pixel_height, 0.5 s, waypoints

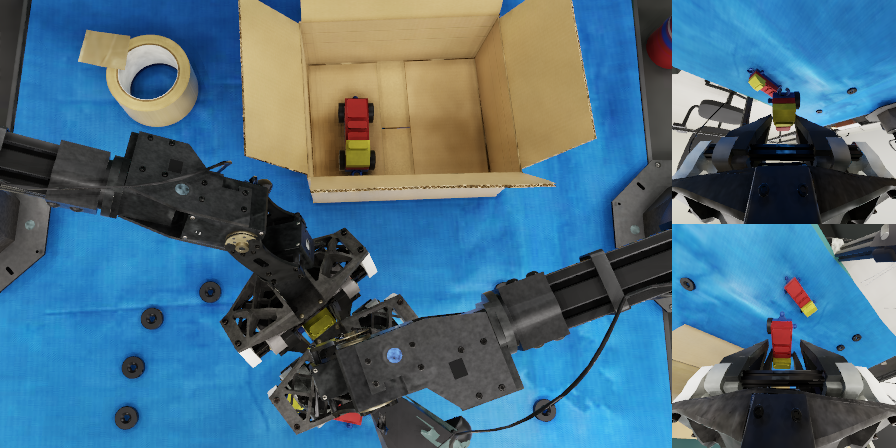R 20 641 -2, -5 100 4, -79 -2 -61, 49. L 4 638 24, 31 87 -39, 79 0 61, 31. Camera 789, 2 98 21, 100 -2 0

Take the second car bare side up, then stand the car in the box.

R342354149500501500501 L324332151500500500486
